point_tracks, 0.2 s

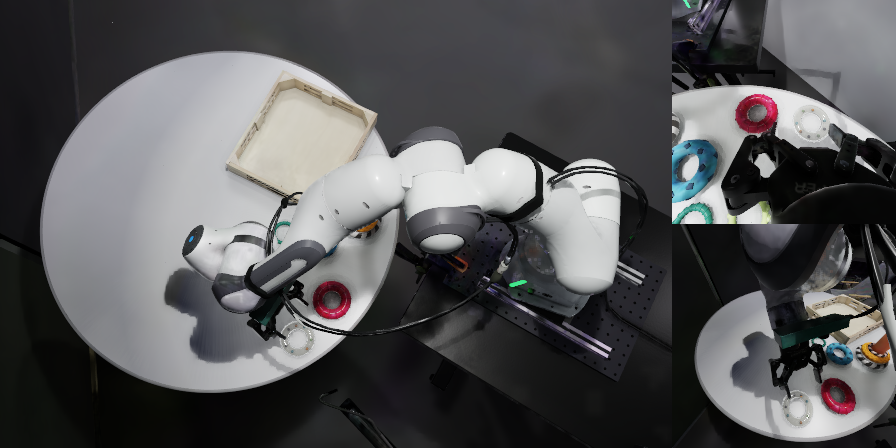R -94 224 1357, 55 56 62, -54 80 -25, 88. Camera 1419, 0 -29 -96
0: (262.9, 295.7, 1.283)
1: (308.1, 301.6, 1.371)
2: (282.1, 341.0, 1.344)

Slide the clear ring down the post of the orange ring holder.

0: (256.8, 300.6, 1.287)
1: (303.9, 307.7, 1.370)
2: (276.7, 346.6, 1.344)
